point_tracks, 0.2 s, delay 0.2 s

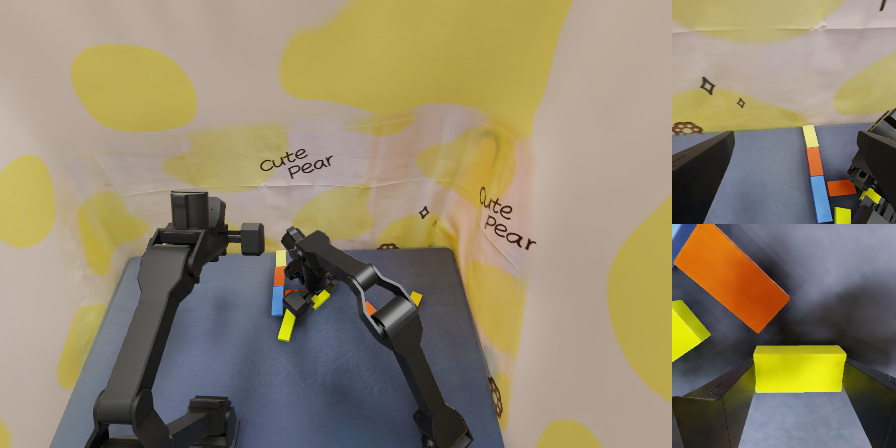R -49 202 941, 1 62 78, 69 -57 44, 52. L -232 16 745, 4 -18 98, 100 2 -3, 86. Camera 877, -1 -63 -78
0: (315.8, 275.7, 0.847)
1: (308.5, 306.7, 0.925)
2: (327.3, 289.3, 0.957)
10: (206.0, 245.1, 0.627)
11: (252.8, 232.1, 0.743)
12: (204.5, 231.1, 0.746)

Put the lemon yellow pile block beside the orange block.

0: (315.8, 276.1, 0.848)
1: (309.3, 306.2, 0.928)
2: (326.6, 290.2, 0.957)
10: (205.9, 245.1, 0.627)
11: (252.8, 232.1, 0.743)
12: (204.5, 231.0, 0.746)
